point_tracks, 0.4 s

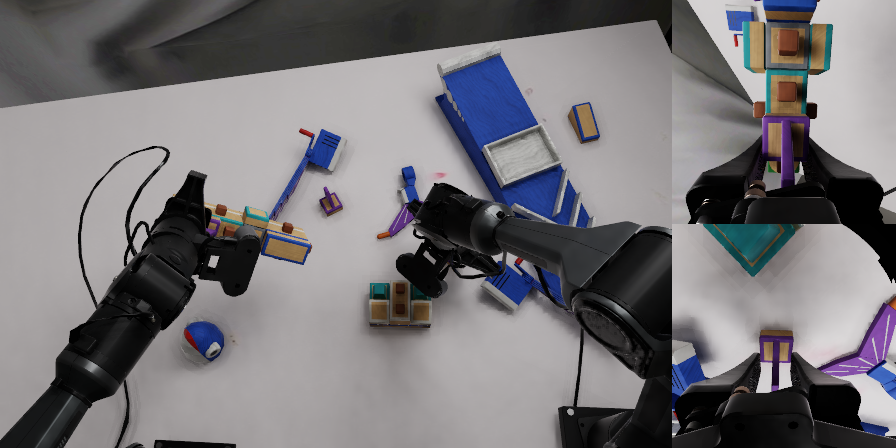R 193 37 858, 29 23 93, -70 -62 37, 29. L -192 -5 703, -7 -31 95, -35 90 27, 31. Camera 843, -10 -41 -91
0: (448.9, 231.0, 0.746)
1: (467.2, 256.7, 0.849)
2: (443.8, 237.6, 0.866)
10: (170.6, 253.1, 0.589)
11: (186.0, 237.0, 0.710)
12: (196.7, 202.4, 0.696)

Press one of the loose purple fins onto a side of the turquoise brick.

0: (449.0, 233.0, 0.750)
1: (467.9, 259.1, 0.852)
2: (444.9, 240.0, 0.870)
10: (170.6, 252.9, 0.589)
11: (189.2, 226.6, 0.706)
12: (193.4, 213.0, 0.700)
